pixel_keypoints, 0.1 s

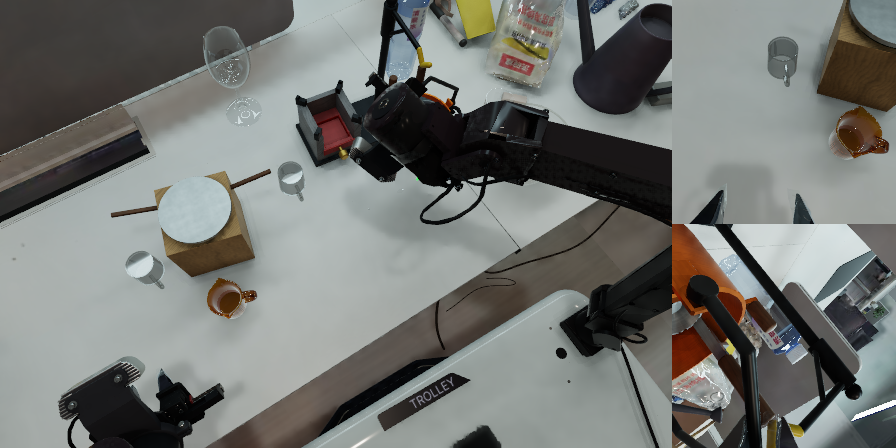R 108 -181 614, -4 -62 79, -74 -51 -44, 6. L -230 200 526, -40 -38 84, 86 -48 19, 31. Camera 771, 1 -37 -93

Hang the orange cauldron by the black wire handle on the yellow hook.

R597362490587305481578290485 L317862500335724501292762499
